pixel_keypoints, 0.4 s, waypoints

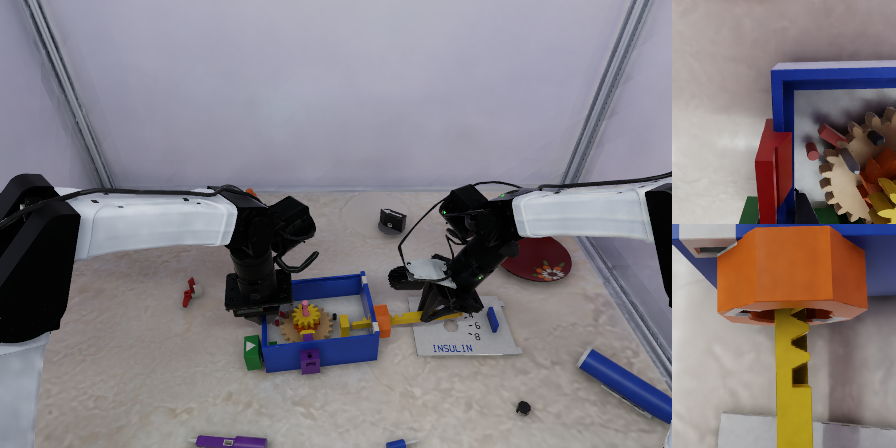R 155 153 754, -49 71 50, -13 -63 77, 13. L -121 158 744, -1 68 74, 99 -8 10, 8. Camera 665, 0 -77 -64

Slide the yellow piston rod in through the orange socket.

R629565498587643502583625497 L421576500436637500423640500
